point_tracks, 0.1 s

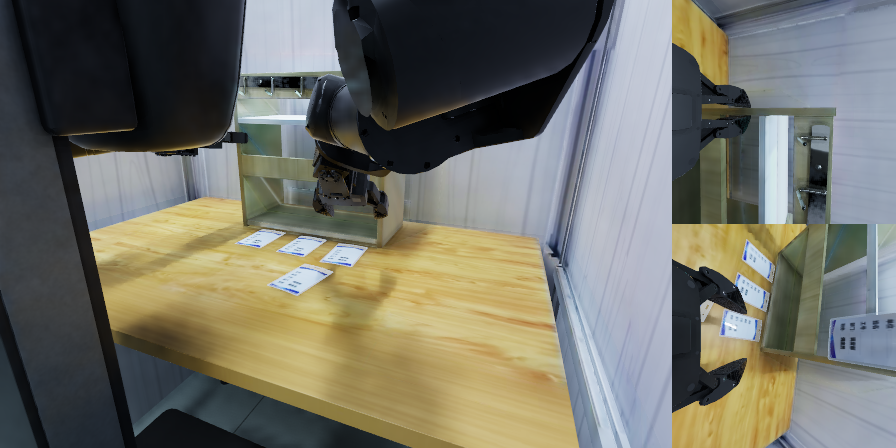R 38 -16 762, 17 36 92, 98 6 -20, 83. L -245 -225 970, 42 -17 89, 91 13 -40, 13. Camera 329, 0 -95 -31
0: (346.2, 190.6, 0.652)
1: (330.0, 214.8, 0.773)
2: (379.6, 217.8, 0.752)
10: (209.2, 136.3, 0.863)
11: (247.5, 138.3, 0.964)
12: (237.2, 137.8, 0.977)

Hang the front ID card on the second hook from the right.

0: (334.6, 194.7, 0.654)
1: (320.8, 224.4, 0.770)
2: (370.2, 229.1, 0.744)
10: (209.2, 136.2, 0.863)
11: (245.3, 138.2, 0.966)
12: (239.2, 137.9, 0.974)
